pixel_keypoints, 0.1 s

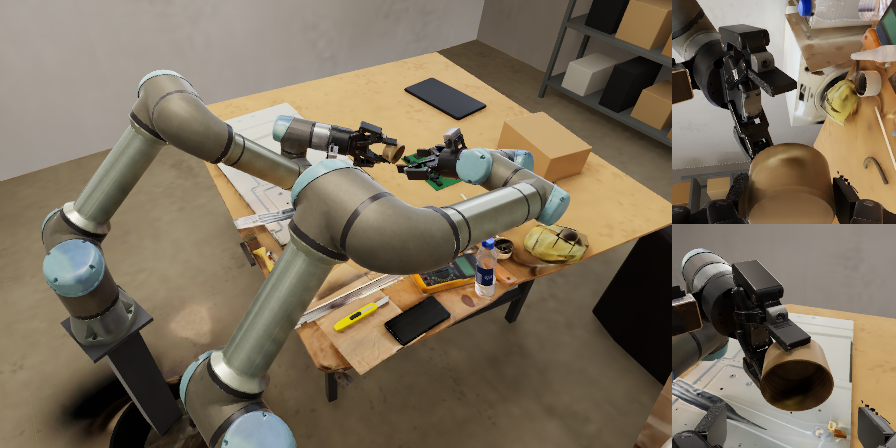R 192 -169 1236, -70 -15 70, 65 -53 54, 88. L 149 -198 1261, 98 21 -4, -11 65 75, 58. Camera 993, 0 -72 -69

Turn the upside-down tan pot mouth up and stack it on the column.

R610409503560420502583392502 L512378500553400488555384512
